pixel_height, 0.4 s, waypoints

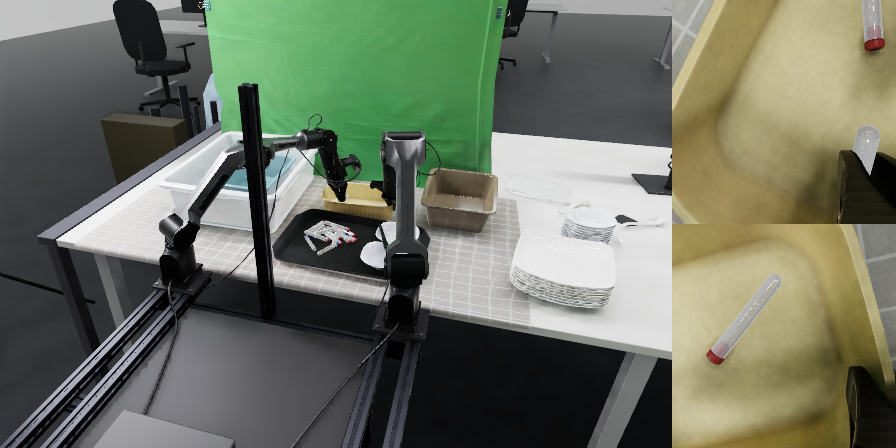R 183 717 1356, 10 94 32, 89 6 -45, 8. L 17 715 1410, 24 97 9, 28 2 -96, 10. Camera 774, 0 50 87, 100 0 0

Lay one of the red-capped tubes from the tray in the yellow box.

R393205057500500500494 L340198054502504500515
